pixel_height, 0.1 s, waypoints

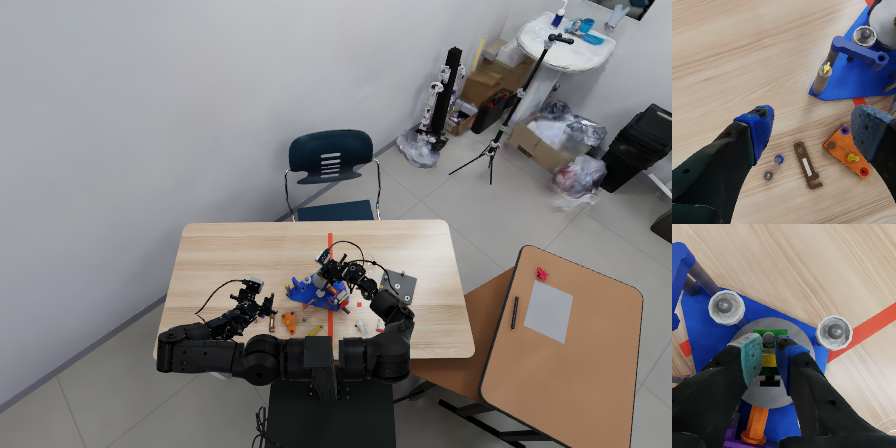R -66 1232 554, -60 71 37, 52 0 85, 7. L -253 1154 438, 27 64 72, 94 0 -34, 50. Camera 1359, -1 85 53, 100 1 0

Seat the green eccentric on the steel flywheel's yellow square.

R321272121500500500493 L265292205500501501501
